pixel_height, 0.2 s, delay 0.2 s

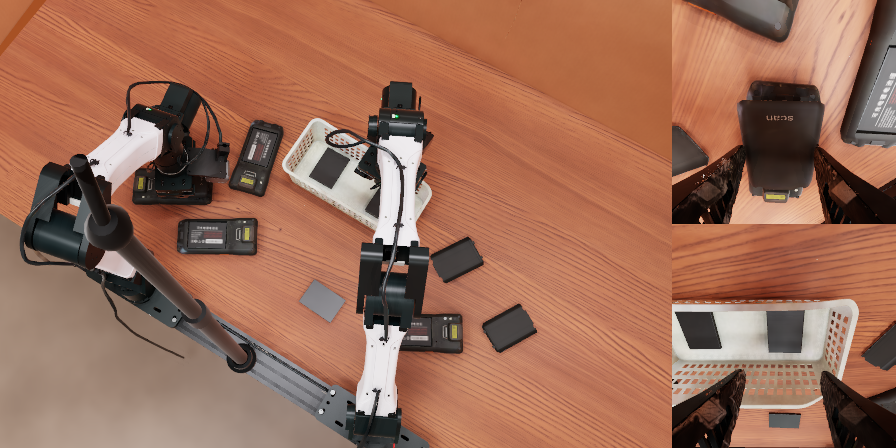R 99 1279 454, 0 100 -1, 84 0 -54, 59. L -288 1342 484, 0 100 0, 4 0 -100, 59. Camera 1394, 0 96 28, 100 0 0

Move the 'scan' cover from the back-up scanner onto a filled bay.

R389184116500500500499 L180181045501508500489
